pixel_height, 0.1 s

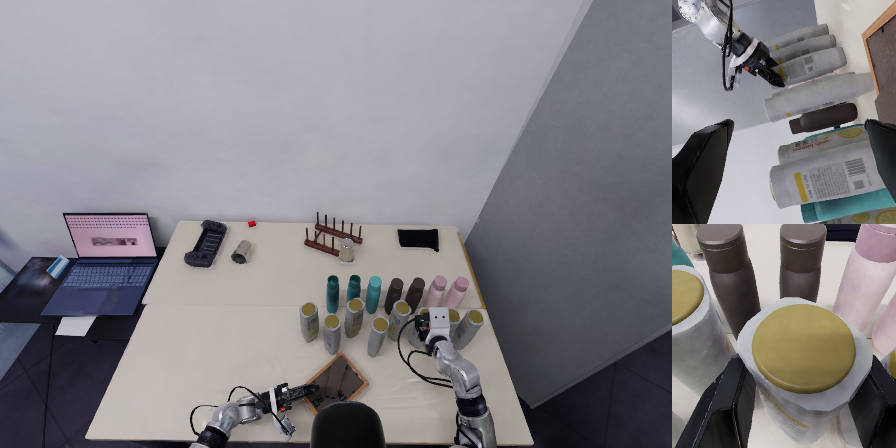R 276 851 442, -5 46 89, 100 0 6, 44. L -40 885 261, 96 2 29, -10 96 27, 75. Camera 1009, 1 72 69, 100 -2 0

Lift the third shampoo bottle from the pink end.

R429313197506496505471 L314388124461500488501
